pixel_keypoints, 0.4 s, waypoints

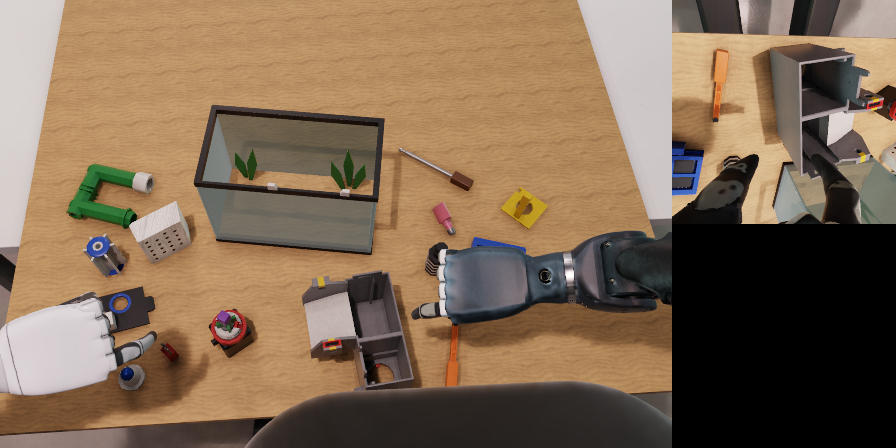R 119 111 758, -34 30 89, -94 -6 -34, 40, tips 11 89 175, 12 145 182, -3 97 122, -22 100 124, -41 101 123. L -230 127 694, 26 -10 96, 95 -12 -28, 45, tips -10 91 176, -11 150 186, 4 98 123, 23 100 124, 41 103 123. Camera 886, 0 -45 -89

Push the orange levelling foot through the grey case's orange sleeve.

R642628512600634513564657506t500500500l500500500 L210728478300652492248694481i500500500l500500500
